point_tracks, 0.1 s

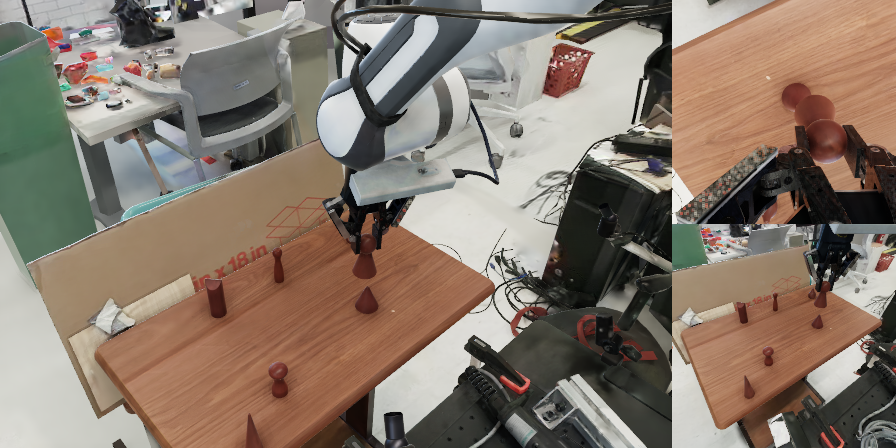R 46 28 902, -2 79 61, -94 20 -29, 31. Camera 713, 0 -80 -60
0: (370.4, 176.6, 0.829)
1: (381.3, 239.0, 0.909)
2: (350.7, 245.9, 0.895)

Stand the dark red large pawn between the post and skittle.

0: (334.2, 179.4, 0.851)
1: (340.8, 243.4, 0.924)
2: (328.4, 245.1, 0.921)
